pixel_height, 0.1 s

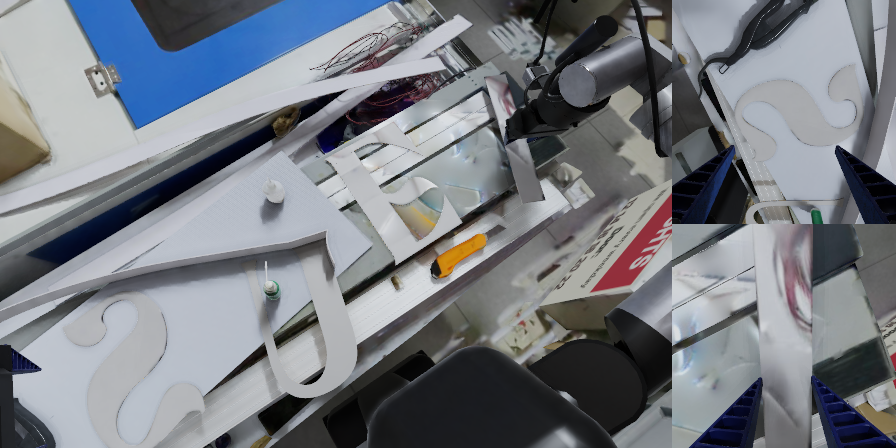R 405 745 429, -3 98 21, 99 0 13, 51. L -419 578 -88, -13 99 -4, -30 0 95, 102. Camera 784, 0 95 30, 100 0 0

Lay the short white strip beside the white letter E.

R492137040500473500460 L035409206500500500501
